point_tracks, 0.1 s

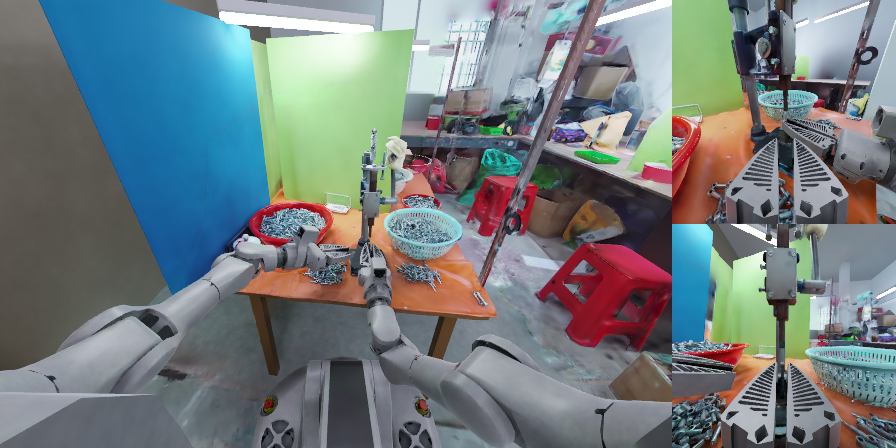R 121 84 881, 0 -58 81, 100 -1 -1, 17. L 41 97 846, 81 1 58, 52 42 -74, 25. Base. Camera 594, 0 -87 -50
0: (374.0, 272.3, 0.784)
1: (364.7, 247.4, 0.881)
2: (375.0, 247.4, 0.881)
10: (317.9, 254.3, 0.776)
11: (351.6, 255.6, 0.829)
12: (344.3, 248.9, 0.863)
base: (0.000, 0.000, 0.000)

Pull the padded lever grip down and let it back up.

0: (374.0, 272.4, 0.784)
1: (364.4, 247.4, 0.881)
2: (375.3, 247.4, 0.881)
10: (318.0, 254.4, 0.776)
11: (351.8, 255.7, 0.828)
12: (344.2, 248.8, 0.863)
base: (0.000, 0.000, -0.001)
